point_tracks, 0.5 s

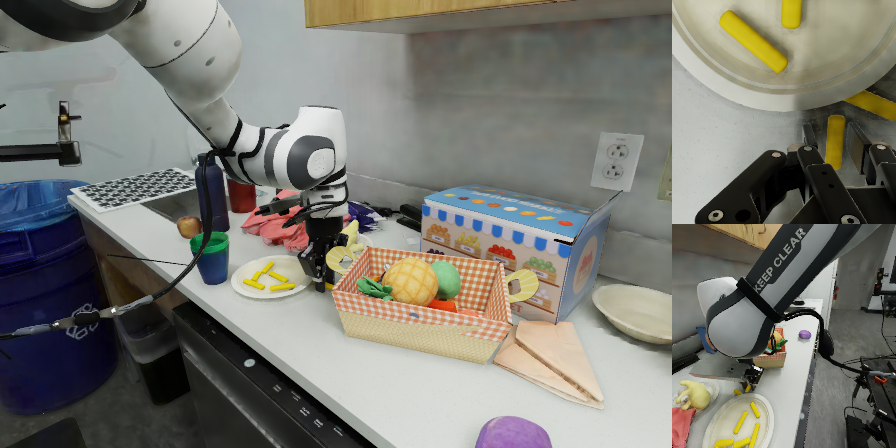R -22 119 810, 1 93 37, 59 -30 75, 30. Camera 432, -3 -92 -38
0: (324.2, 227.7, 0.766)
1: (317.5, 287.5, 0.791)
2: (332.5, 277.4, 0.829)

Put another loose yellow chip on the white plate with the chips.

0: (325.8, 227.9, 0.766)
1: (319.9, 287.5, 0.793)
2: (335.0, 277.1, 0.830)
